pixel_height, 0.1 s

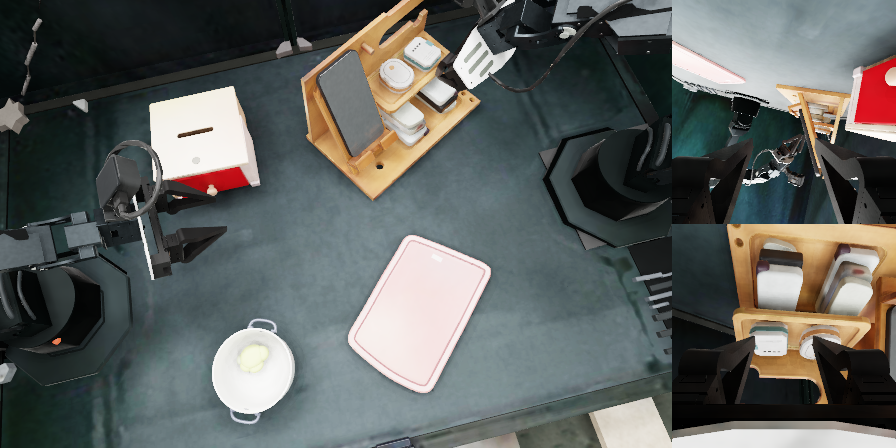R 156 544 448, -43 82 38, -65 1 -76, 51. L -200 544 199, 86 39 33, -43 22 87, 55. Camera 665, -4 95 32, 100 5 0

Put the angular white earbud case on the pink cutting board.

R452056126501500503500 L213215121
